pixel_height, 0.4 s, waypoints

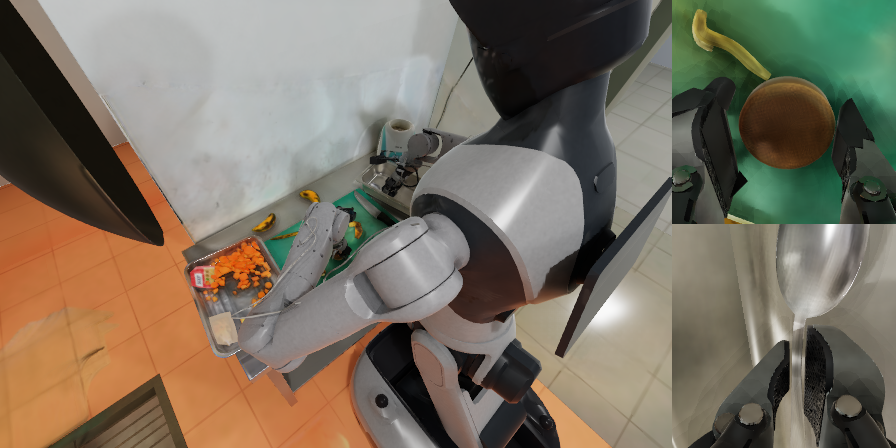R 192 844 822, -44 89 -9, 63 38 68, 7. L 9 835 545, 12 96 24, 89 0 -45, 45. Camera 859, 0 78 62, 100 0 0

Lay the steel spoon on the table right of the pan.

R385195015500500500493 L338253024500500500493
